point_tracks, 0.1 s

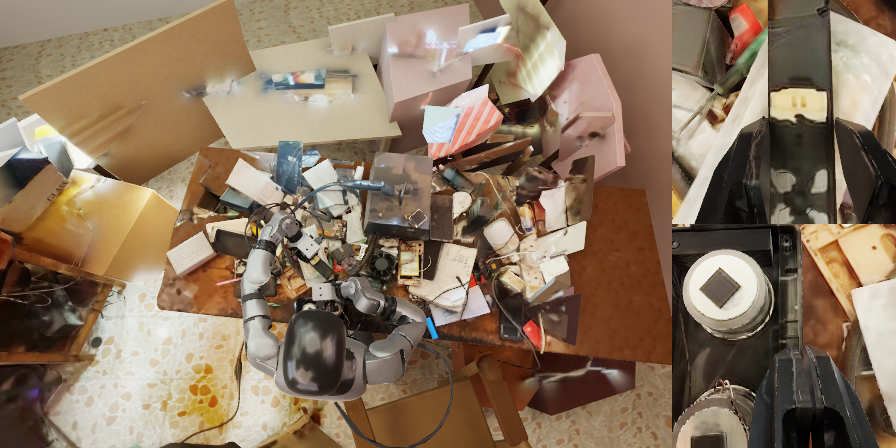R -47 229 1043, -61 29 73, -8 -95 31, 3. L -81 107 1068, 41 66 63, -69 68 -25, 37. Camera 1096, 1 -31 -95
0: (345.2, 290.7, 0.956)
1: (321.4, 299.9, 1.040)
2: (320.9, 292.6, 1.047)
10: (292.9, 233.3, 0.992)
11: (305.0, 263.0, 1.061)
12: (317.4, 250.7, 1.075)

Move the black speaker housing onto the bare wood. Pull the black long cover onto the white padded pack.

0: (344.0, 291.7, 0.960)
1: (320.4, 300.3, 1.045)
2: (319.9, 293.9, 1.051)
10: (292.6, 232.6, 0.993)
11: (309.3, 257.8, 1.067)
12: (313.7, 253.4, 1.071)
